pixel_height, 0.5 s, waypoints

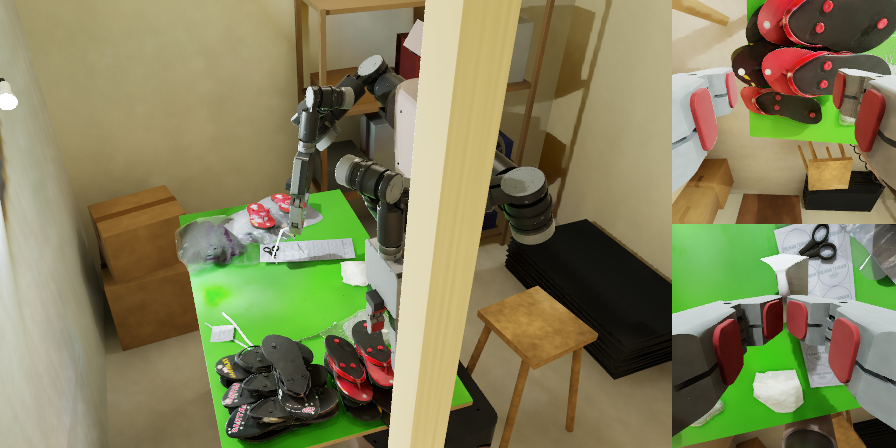R -121 1004 1422, -14 98 -14, 15 16 98, 10. L 115 953 908, 4 100 1, -35 0 94, 106. Camera 1120, 0 56 83, 100 0 0

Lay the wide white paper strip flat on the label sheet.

R298220130512471517499 L387346167500500500500
